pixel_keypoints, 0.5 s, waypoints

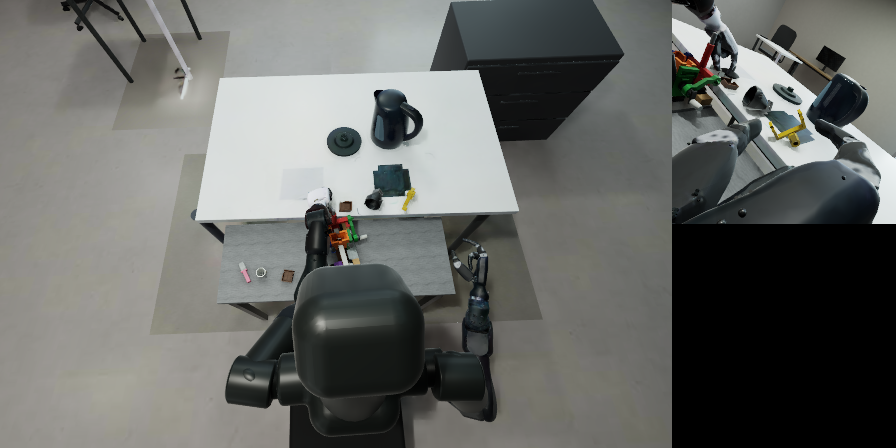R 392 76 982, -67 -66 33, 62 -75 -25, 44, tips -1 95 168, -4 159 182, -10 98 117, -31 99 119, -48 100 120. L -19 -78 1201, 27 35 90, -11 -91 39, 31, tips -7 111 158, -6 167 167, 8 110 110, 33 113 109, 41 114 111. Camera 1092, -2 -40 -92

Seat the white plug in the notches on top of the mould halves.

R653575500614548501630522499t500500500i500499500 L487453512495470505496476515t500501500i500494499
